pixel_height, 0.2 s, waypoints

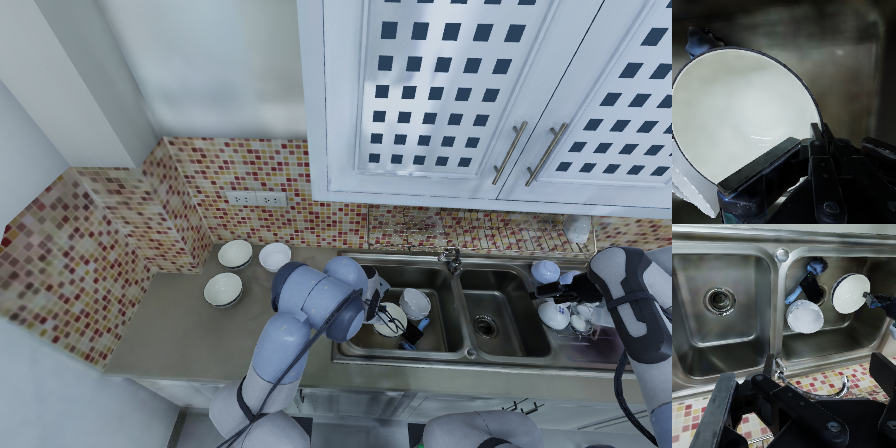R 589 778 415, -32 91 25, -95 -32 -3, 88. L 149 1195 554, 14 99 -1, -98 14 12, 4. Camera 1345, 0 74 67, 100 0 0

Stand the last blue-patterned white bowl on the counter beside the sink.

R542299566500500500500 L371317170499500499496
